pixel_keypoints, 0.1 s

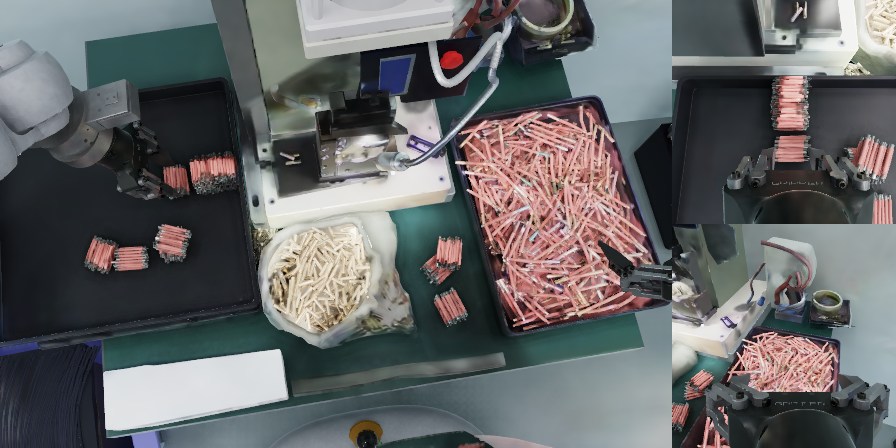R 359 -2 884, -37 -53 76, 90 -42 13, 102. L -225 -61 1020, 34 23 91, 17 94 -30, 40. Camera 1012, 0 -30 -95

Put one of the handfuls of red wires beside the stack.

L289393504342456506339411501
